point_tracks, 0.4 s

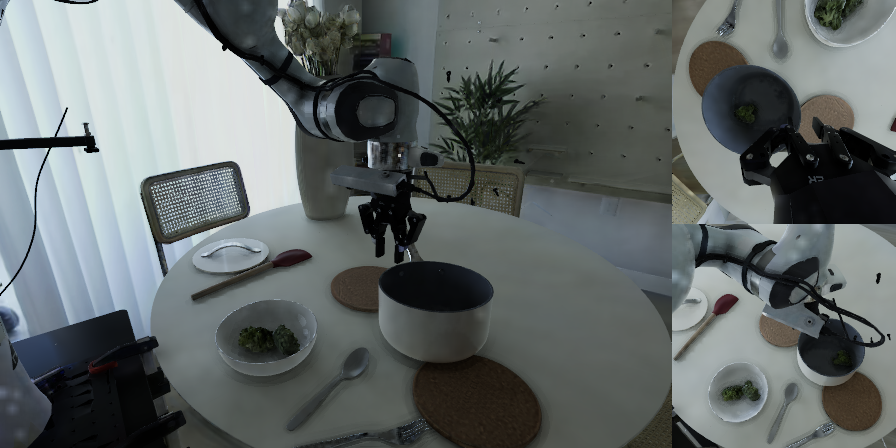R 102 58 749, 2 95 32, -73 -21 66, 40. Camera 487, -1 -92 -39
0: (390.9, 193.5, 0.711)
1: (402.2, 258.3, 0.729)
2: (376.8, 250.3, 0.769)

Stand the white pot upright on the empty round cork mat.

0: (393.5, 195.1, 0.715)
1: (405.0, 259.6, 0.732)
2: (379.5, 251.7, 0.772)
